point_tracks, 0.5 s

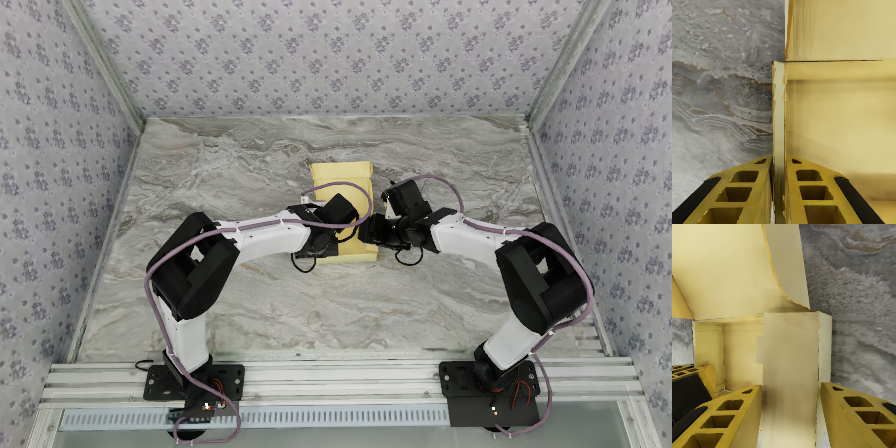R 85 28 1020, -47 11 87, 87 20 45, 39. L -50 51 1031, -5 12 99, 100 -4 5, 6. Camera 942, 0 -52 -86
0: (402.5, 230.8, 0.915)
1: (361.1, 233.3, 1.007)
2: (382.0, 238.0, 1.033)
10: (315.0, 241.4, 0.912)
11: (320.4, 245.0, 1.032)
12: (309.6, 245.5, 1.031)

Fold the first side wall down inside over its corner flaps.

0: (400.2, 231.8, 0.920)
1: (365.7, 234.8, 1.022)
2: (383.7, 238.0, 1.039)
10: (315.0, 241.4, 0.912)
11: (319.2, 245.1, 1.032)
12: (310.9, 245.4, 1.031)
